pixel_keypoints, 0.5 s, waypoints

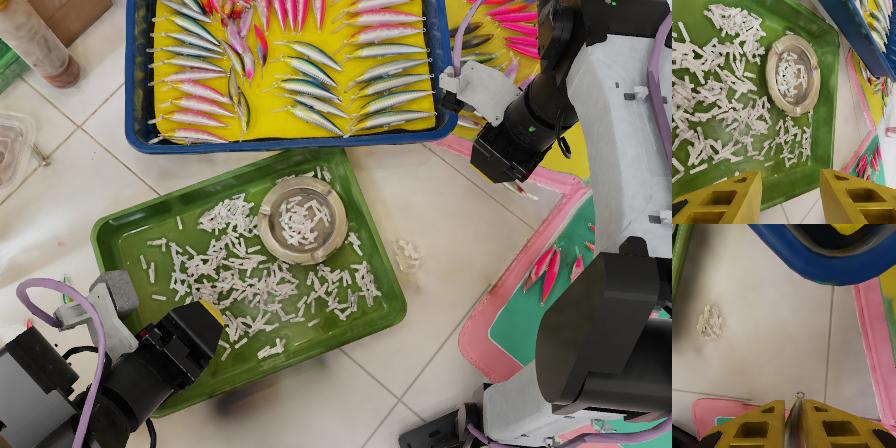R 180 -73 681, -20 31 93, 62 -69 37, 9. L -143 101 619, 41 -47 78, 62 -49 -62, 30. Camera 768, 0 -23 -97

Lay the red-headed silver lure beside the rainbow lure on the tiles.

R592372474519463444530455448 L292732495378593488357617487
